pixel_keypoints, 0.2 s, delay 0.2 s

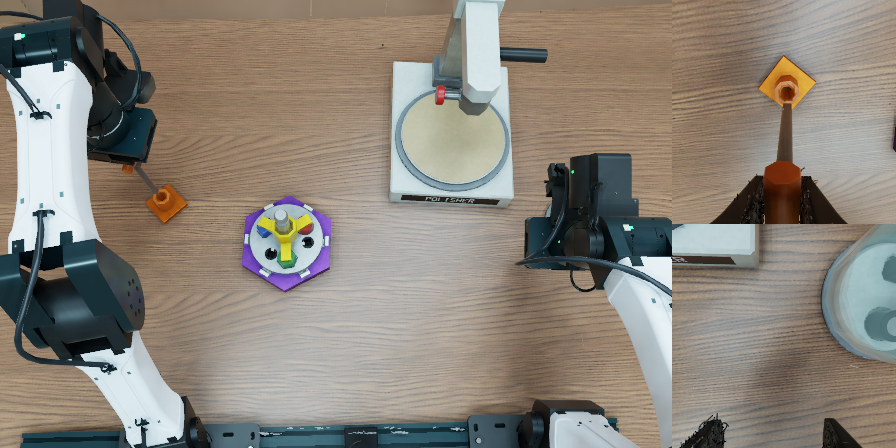R 299 28 818, 3 3 100, 100 3 -3, 42. L -283 -92 795, -1 32 95, 99 14 -4, 14. Camera 903, 1 -33 -94

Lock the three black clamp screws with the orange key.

R742530500688528500731530500 L322366455355431462340426462
